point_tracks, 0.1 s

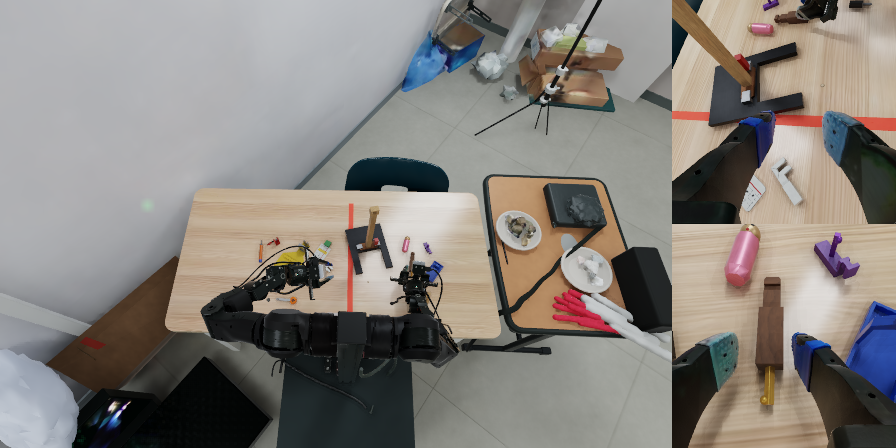R 286 162 1373, 12 -53 84, 99 12 -6, 33. L -15 154 1210, 84 -3 55, 12 98 -14, 31. Camera 1328, 0 -46 -89
0: (414.6, 289.1, 1.272)
1: (405.4, 266.3, 1.374)
2: (419.7, 268.2, 1.371)
10: (298.9, 274.5, 1.145)
11: (332.3, 278.5, 1.207)
12: (330.5, 263.1, 1.214)

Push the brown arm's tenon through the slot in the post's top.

0: (414.3, 288.4, 1.283)
1: (405.3, 265.9, 1.385)
2: (419.5, 267.8, 1.382)
10: (299.0, 274.5, 1.145)
11: (332.3, 278.6, 1.207)
12: (330.5, 263.1, 1.214)
